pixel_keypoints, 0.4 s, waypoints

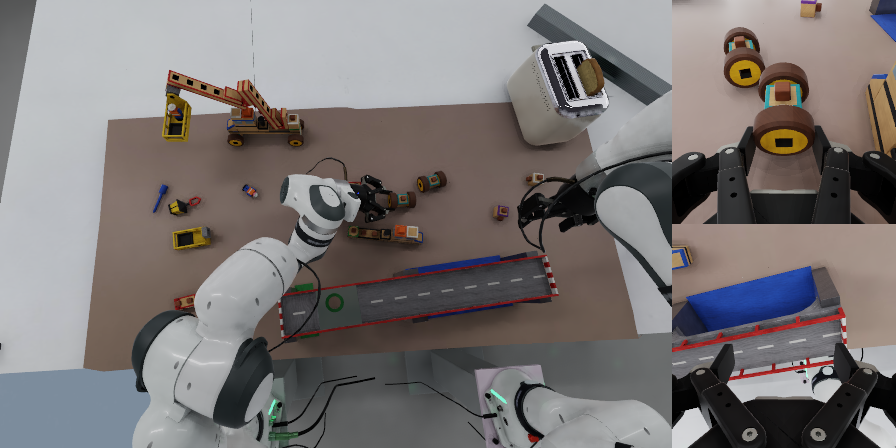R 446 6 678, -4 46 89, 99 10 -1, 87. L 163 -69 939, 84 4 54, 7 98 -19, 51. Camera 934, 1 -23 -97

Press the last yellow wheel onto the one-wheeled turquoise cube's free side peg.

R742460500677501500729508500 L521464511553474513552459505
